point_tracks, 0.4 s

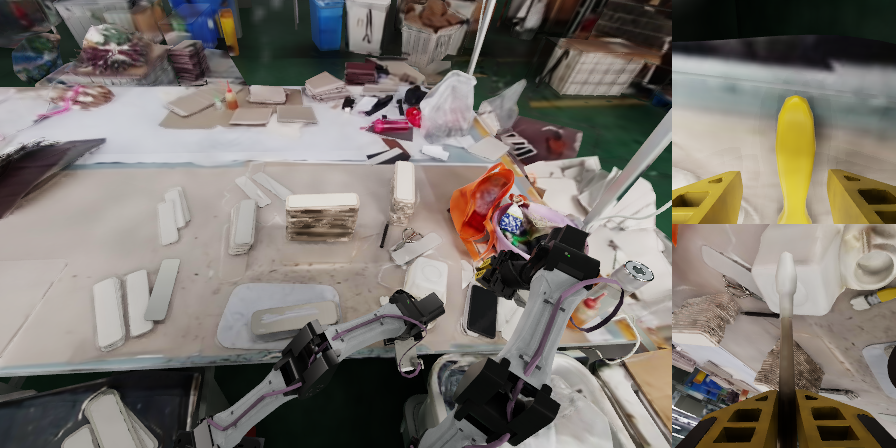R 350 118 711, -25 11 96, -55 80 -24, 9. L 181 327 873, 6 49 87, -98 18 -3, 43. Camera 879, 2 -68 -73
0: (525.4, 275.9, 0.596)
1: (484.6, 268.1, 0.715)
2: (479.4, 278.1, 0.708)
10: (402.8, 327.1, 0.769)
11: (387.1, 336.8, 0.873)
12: (407.9, 332.8, 0.874)

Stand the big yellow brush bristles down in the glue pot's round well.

0: (525.3, 275.9, 0.593)
1: (483.7, 269.5, 0.711)
2: (480.1, 276.5, 0.706)
10: (401.6, 328.3, 0.777)
11: (385.6, 338.1, 0.879)
12: (406.0, 334.4, 0.882)
